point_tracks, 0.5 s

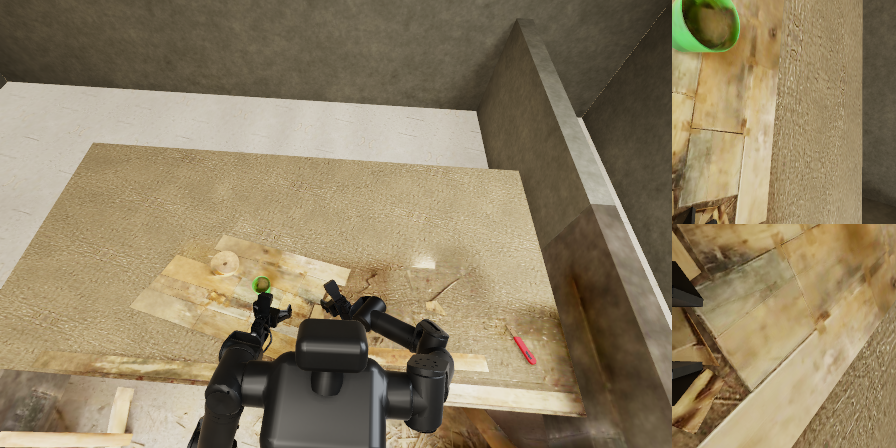R -35 326 1514, -41 -5 91, 81 -48 33, 42. L -232 305 1372, 17 -34 92, 98 19 -11, 107. Camera 1475, 2 -54 -84
0: (339.5, 306.9, 1.404)
1: (322.0, 303.4, 1.503)
2: (333.8, 295.5, 1.524)
10: (265.9, 320.2, 1.261)
11: (292.3, 305.2, 1.365)
12: (261.3, 298.5, 1.379)

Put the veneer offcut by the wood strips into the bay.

0: (339.1, 308.0, 1.406)
1: (322.6, 303.8, 1.506)
2: (332.4, 297.2, 1.524)
